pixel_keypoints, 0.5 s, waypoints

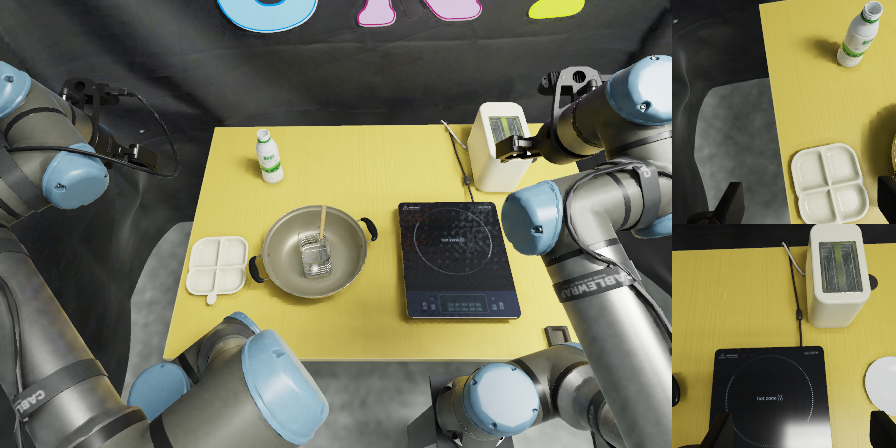R 351 -121 746, 3 6 100, 100 1 -3, 88. L -395 -114 797, 8 14 99, 99 8 -9, 88. Camera 999, -2 -53 -85

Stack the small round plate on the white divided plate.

L296406753343465675316447716
